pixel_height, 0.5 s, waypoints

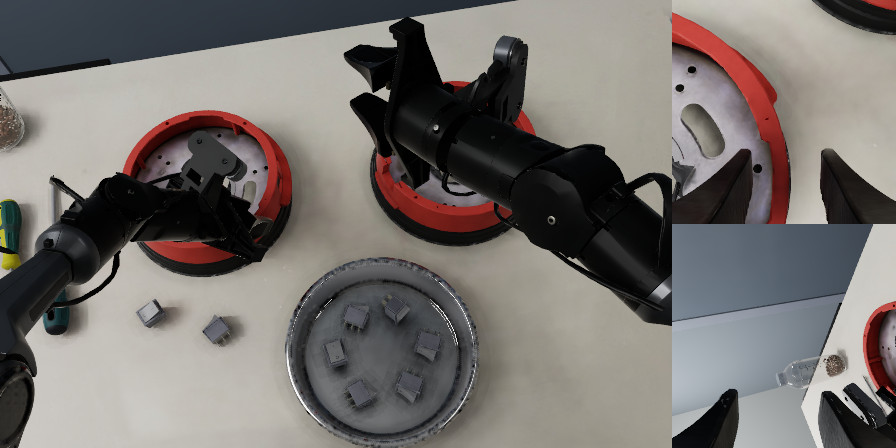R 3 498 384, -62 30 73, 8 95 -31, 44. L -141 767 375, 50 78 37, 72 -14 -68, 38. Camera 852, -4 90 43, 100 4 0

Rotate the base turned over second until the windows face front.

R362079354500500500501 L250211094503499499501
